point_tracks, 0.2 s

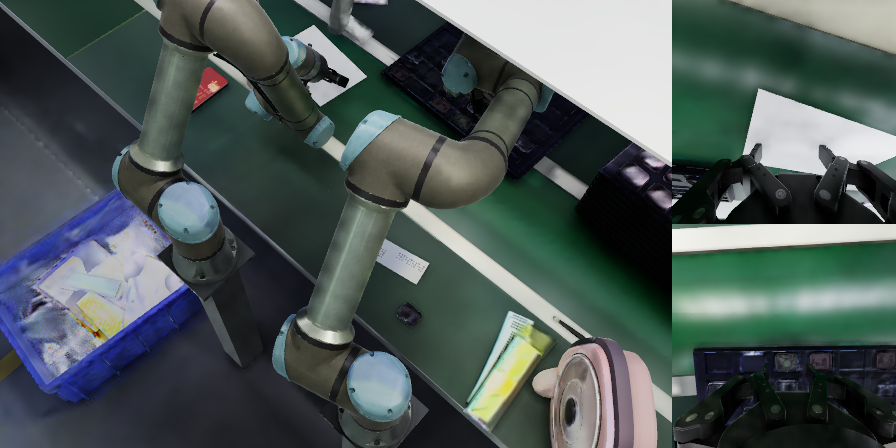R 319 -284 1667, 0 46 89, -68 -65 34, 62. L -20 -401 1811, 30 -5 95, -86 -45 24, 88. Camera 1418, 0 -46 -89
0: (473.5, 77.5, 1.560)
1: (477.1, 119.2, 1.653)
2: (452.5, 99.7, 1.680)
10: (313.9, 67.5, 1.696)
11: (311.6, 67.1, 1.824)
12: (345.7, 83.2, 1.798)

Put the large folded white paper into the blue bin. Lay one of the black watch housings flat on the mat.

0: (473.2, 78.1, 1.562)
1: (476.6, 119.7, 1.654)
2: (452.3, 100.2, 1.682)
10: (313.7, 68.2, 1.697)
11: (311.2, 67.9, 1.825)
12: (345.4, 83.9, 1.799)
